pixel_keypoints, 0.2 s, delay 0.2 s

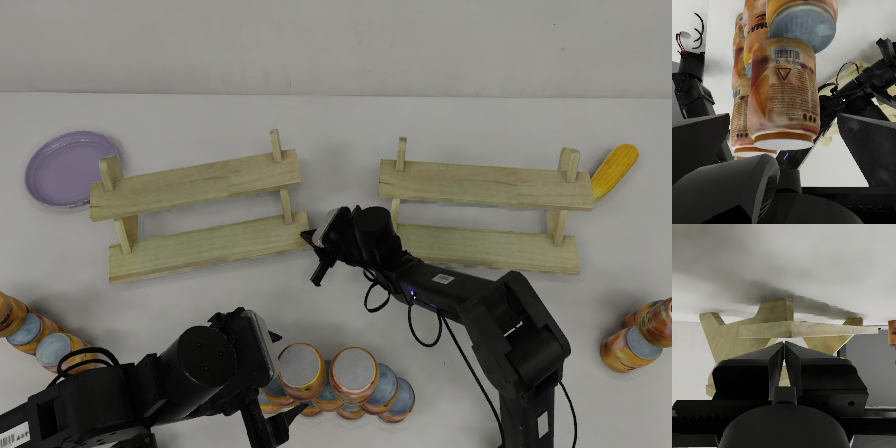R -58 23 935, -79 -19 58, -49 77 -41, 0. L -64 190 622, 64 9 76, -40 -81 43, 88. Camera 892, -1 -47 -88

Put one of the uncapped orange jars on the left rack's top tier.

R520543516473516514468528514 L390740530455681510475754539
